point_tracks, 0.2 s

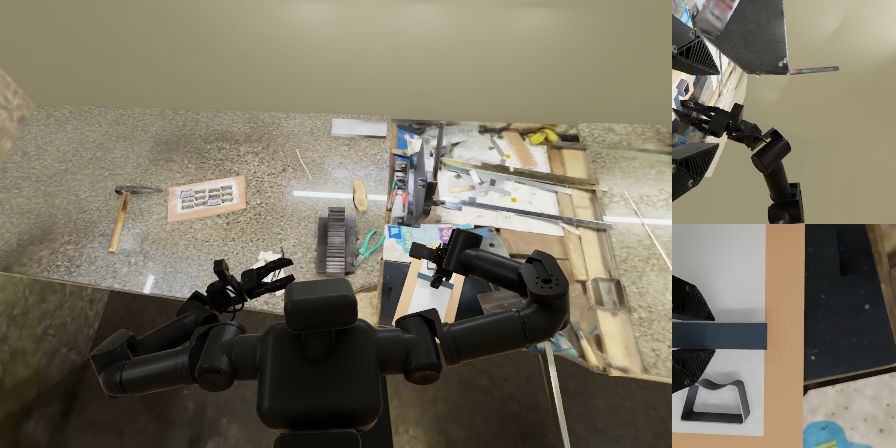R 359 206 1298, 1 48 88, 37 -82 44, 25. L -140 143 1124, 94 -34 -6, 18 63 -75, 62. Camera 1289, -2 -47 -88
0: (443.2, 268.8, 1.193)
1: (433.4, 286.3, 1.288)
2: (436.5, 275.4, 1.308)
10: (256.1, 282.2, 1.132)
11: (292.5, 279.3, 1.094)
12: (290.2, 260.3, 1.155)

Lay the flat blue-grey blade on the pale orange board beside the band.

0: (443.1, 268.7, 1.193)
1: (434.2, 283.2, 1.294)
2: (435.6, 278.3, 1.303)
10: (256.1, 282.1, 1.132)
11: (292.5, 279.3, 1.094)
12: (290.2, 260.3, 1.155)
